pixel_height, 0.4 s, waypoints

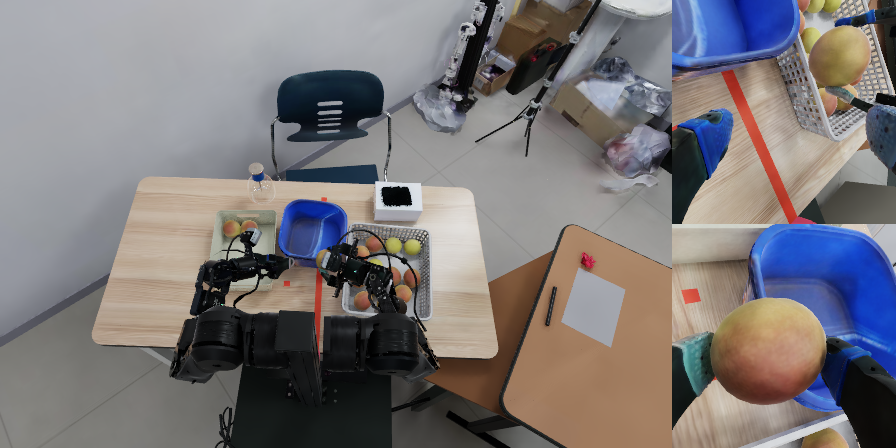R -10 1064 489, -69 52 50, 34 -38 86, 52. L -122 1030 470, 75 52 41, 66 -65 -38, 74. Camera 1231, 2 87 49, 100 -2 0

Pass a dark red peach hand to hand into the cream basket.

R312261172512480503493 L292264201497508488499
